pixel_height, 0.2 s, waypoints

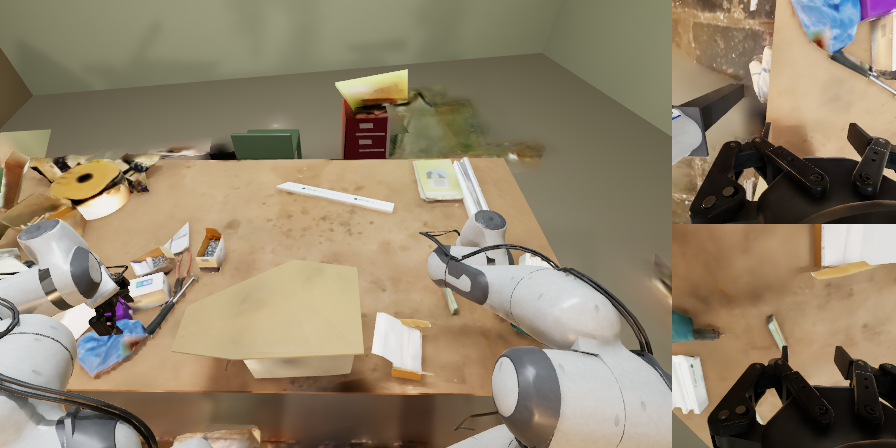R 338 898 598, -1 99 15, -96 -5 29, 58. L -568 805 442, 1 100 0, -10 0 99, 88. Camera 1121, -1 72 69, 100 2 0

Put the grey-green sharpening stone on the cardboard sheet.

R462282178505464494513 L123320318498504501500
